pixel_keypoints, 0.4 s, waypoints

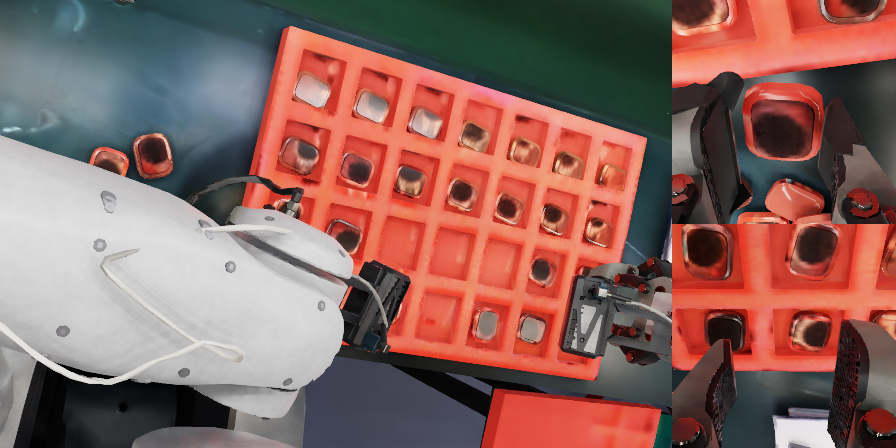R 273 78 770, -40 -8 91, 20 -98 1, 39. L -79 30 666, -15 -8 99, -42 91 1, 30. Camera 709, 40 8 -91

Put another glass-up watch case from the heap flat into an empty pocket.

R863638502765643502776566502 L539651590486637566496582566
